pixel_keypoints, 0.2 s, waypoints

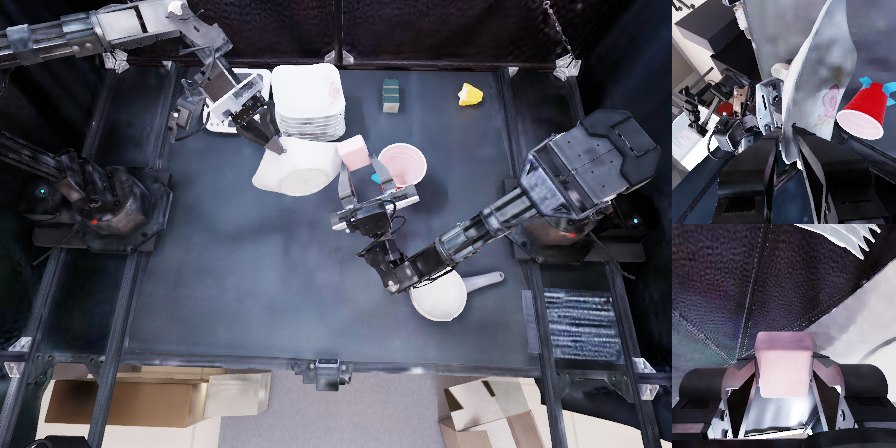R 36 -113 657, -31 -94 12, -92 33 20, 35. L -92 -124 611, 53 74 41, 8 -52 85, 8. Camera 805, -1 -35 -94

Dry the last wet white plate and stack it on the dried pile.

R541561437521456469510464463 L389260466448348480445357495
